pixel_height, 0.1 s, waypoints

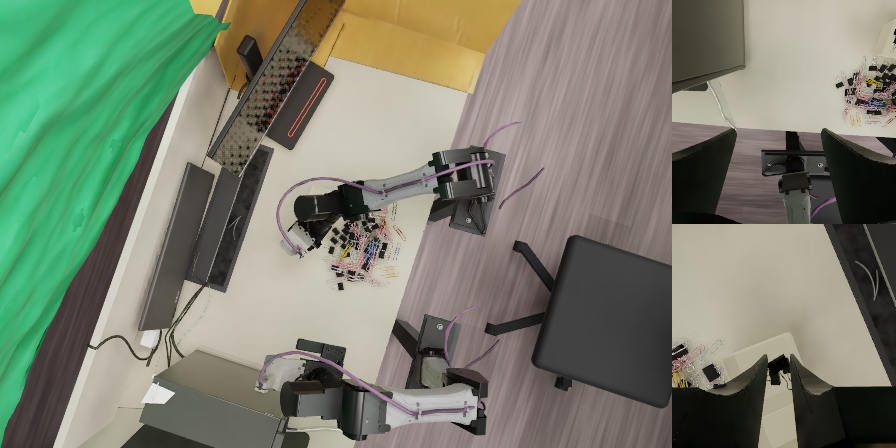R -83 1389 59, -58 67 -46, -71 -14 68, 22. L -38 1151 -231, -44 89 11, 25 0 97, 87. Camera 1461, 0 100 6, 100 0 0

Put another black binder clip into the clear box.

R302235065498499501485 L316371311500500500500
